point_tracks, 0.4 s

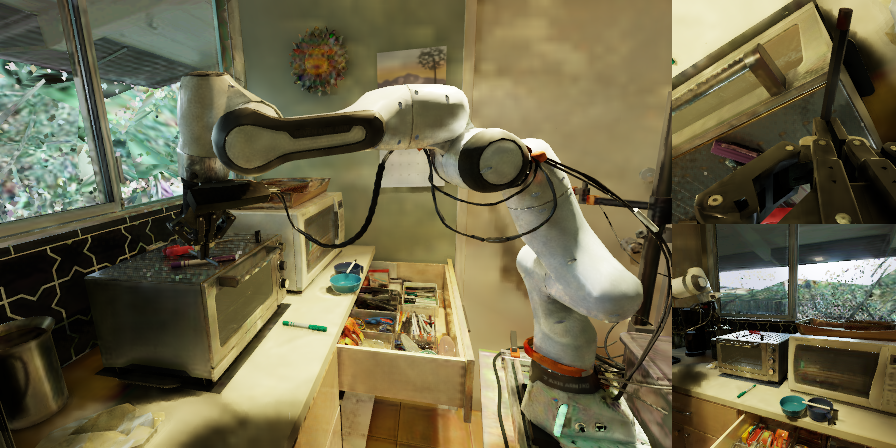R -274 59 691, -19 88 44, -72 19 -67, 7. Camera 517, -4 -97 -23
0: (203.8, 199.9, 0.638)
1: (209.5, 251.2, 0.700)
2: (196.8, 254.3, 0.682)

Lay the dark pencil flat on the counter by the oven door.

0: (229.9, 199.8, 0.628)
1: (229.4, 252.8, 0.685)
2: (220.8, 255.5, 0.669)
